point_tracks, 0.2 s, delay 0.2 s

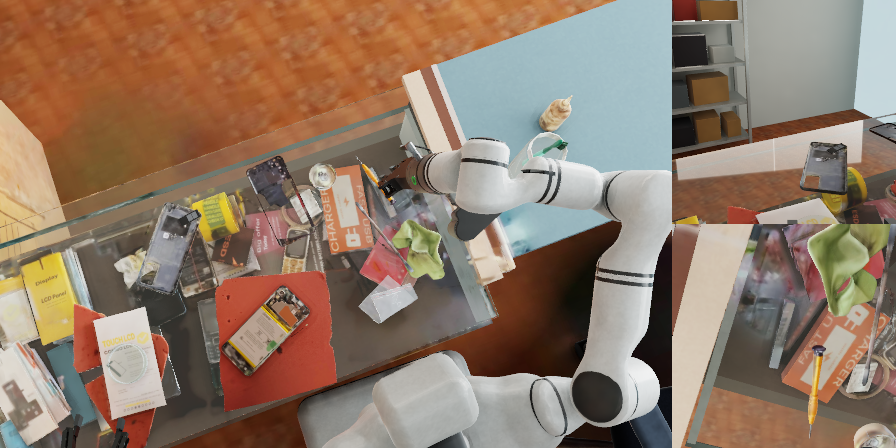R 91 -81 1177, -28 -6 96, -74 65 -17, 18. L -370 314 1094, 7 -85 52, 100 8 -2, 62. Camera 1252, 0 -20 -98
0: (418.4, 174.7, 1.062)
1: (398.7, 168.2, 1.180)
2: (382.2, 182.9, 1.173)
10: (78.5, 506.8, 1.032)
11: (124.8, 427.4, 1.093)
12: (72.9, 423.2, 1.095)

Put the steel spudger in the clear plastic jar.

0: (391.9, 180.5, 1.069)
1: (380.4, 177.3, 1.189)
2: (363.6, 191.1, 1.183)
10: (78.6, 506.7, 1.032)
11: (125.0, 427.3, 1.094)
12: (72.9, 423.1, 1.095)
